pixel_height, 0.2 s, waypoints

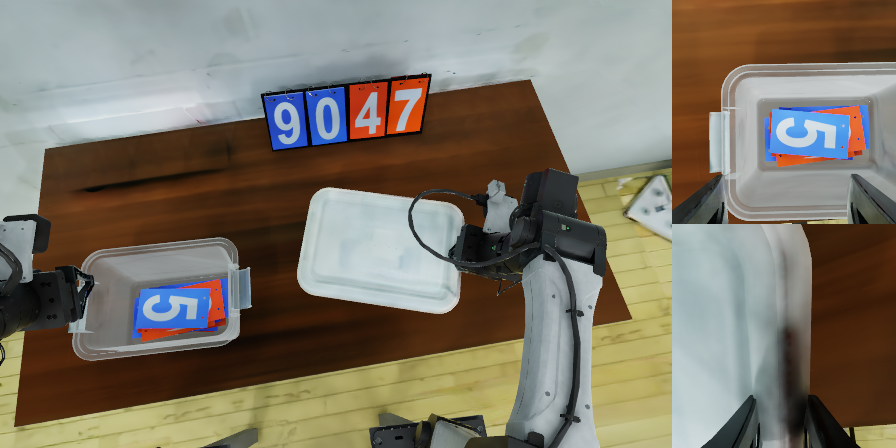R 206 662 209, -27 93 26, 94 31 -14, 23. L -366 550 133, -4 88 47, 99 -1 10, 59. Camera 853, 0 93 37, 100 0 0

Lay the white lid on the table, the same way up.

R482264128496490505477 L063292272501500500482
